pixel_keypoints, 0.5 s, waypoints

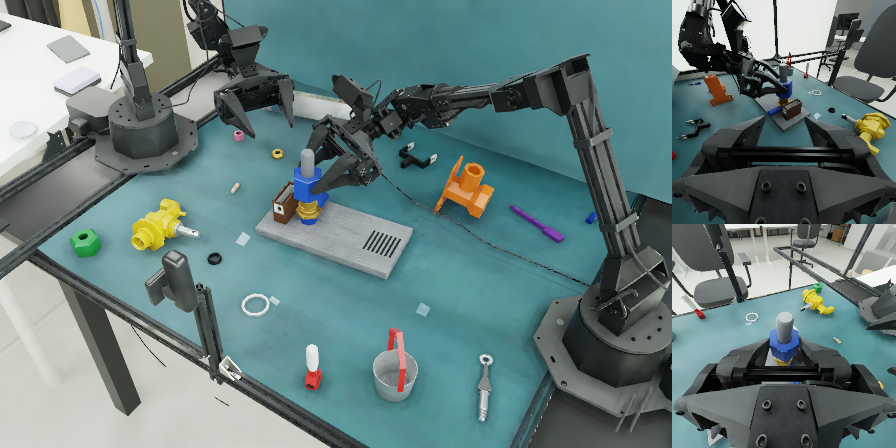R -44 -81 1082, -79 60 -12, -54 -59 60, 46. L -122 -184 1176, 42 76 -50, -90 29 -32, 68. Camera 796, 0 -73 -69

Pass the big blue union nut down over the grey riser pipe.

R528363495477433511471423487 L412289500412360500456343500
